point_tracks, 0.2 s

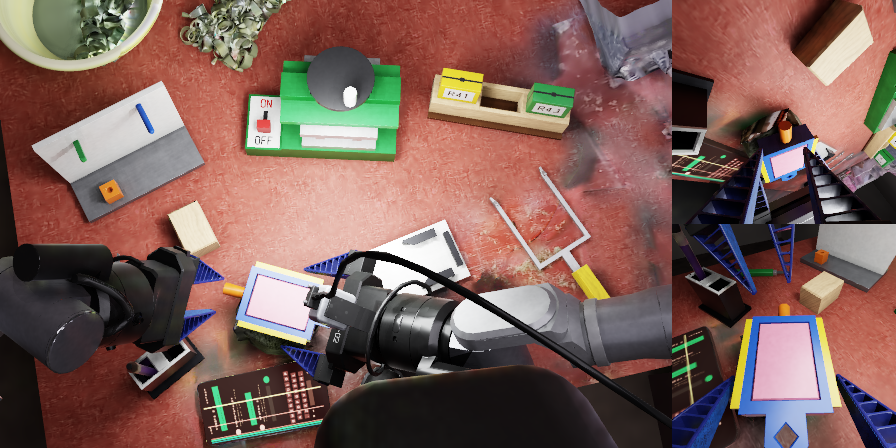R -47 109 1075, -81 -9 58, 27 -94 23, 102. L -155 88 1041, 43 0 90, 26 -96 -12, 43. Camera 1120, 0 -23 -97
0: (377.2, 324.1, 1.005)
1: (285.4, 355.0, 1.061)
2: (312.3, 263.7, 1.089)
10: (150.6, 302.7, 0.933)
11: (217.6, 270.5, 1.037)
12: (205.6, 318.5, 1.045)

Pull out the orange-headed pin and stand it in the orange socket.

0: (376.1, 323.2, 1.004)
1: (288.6, 339.2, 1.064)
2: (306.1, 278.2, 1.083)
10: (150.7, 302.7, 0.933)
11: (217.7, 270.7, 1.037)
12: (205.7, 318.3, 1.045)
